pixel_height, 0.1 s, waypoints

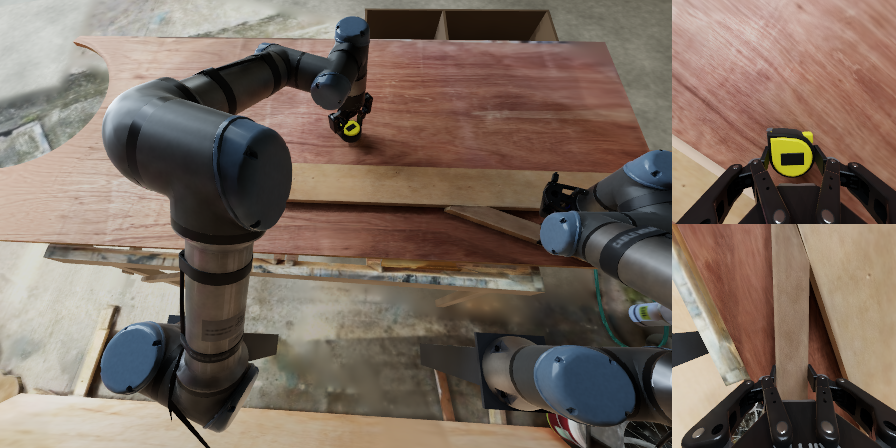R 534 739 257, 0 100 -1, 40 1 92, 51. L 25 731 607, 1 100 0, 81 0 58, 69. Camera 765, -3 93 37, 100 3 0

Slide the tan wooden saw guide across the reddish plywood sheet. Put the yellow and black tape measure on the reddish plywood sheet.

R543231026501499500460 L350130033500499500459
